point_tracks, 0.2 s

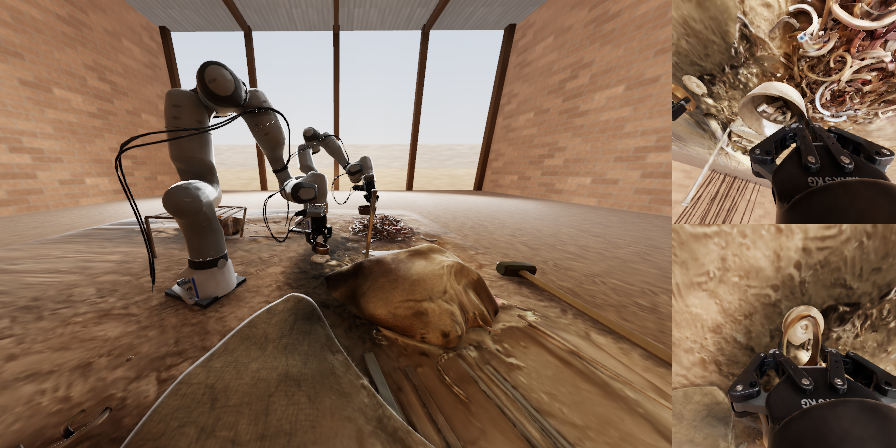R -79 112 898, 0 96 28, 78 -18 61, 61. L 240 -108 1210, 13 98 -16, 80 -1 60, 9. Camera 426, 0 -96 -27
0: (318.8, 223.3, 0.865)
1: (312.3, 249.7, 0.873)
2: (326.4, 245.4, 0.923)
10: (370.3, 189.6, 1.229)
11: (374.8, 207.4, 1.219)
12: (371.7, 207.2, 1.201)

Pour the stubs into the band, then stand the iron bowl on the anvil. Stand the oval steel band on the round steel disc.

0: (320.2, 223.6, 0.876)
1: (317.1, 248.6, 0.897)
2: (324.4, 246.5, 0.921)
10: (370.6, 190.1, 1.221)
11: (374.5, 208.0, 1.208)
12: (372.3, 207.8, 1.196)
